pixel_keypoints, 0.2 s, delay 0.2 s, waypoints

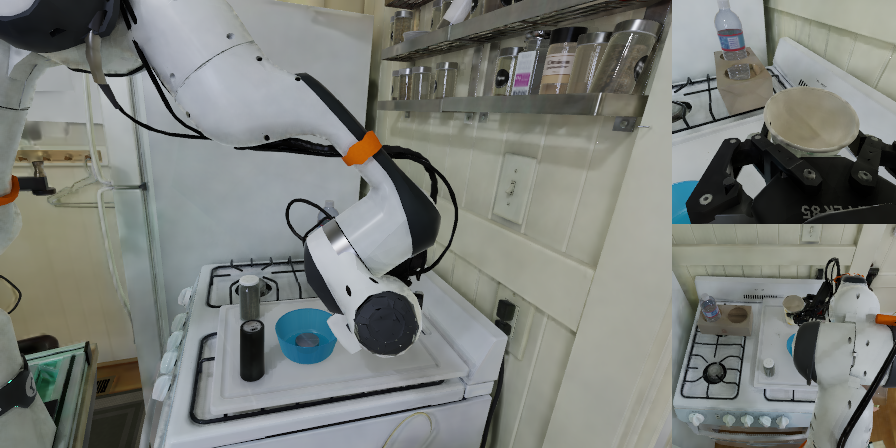R 93 134 703, 12 8 99, 98 12 -13, 83. Camera 498, 6 -95 -32

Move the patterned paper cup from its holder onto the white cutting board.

R546627499519604500573615498
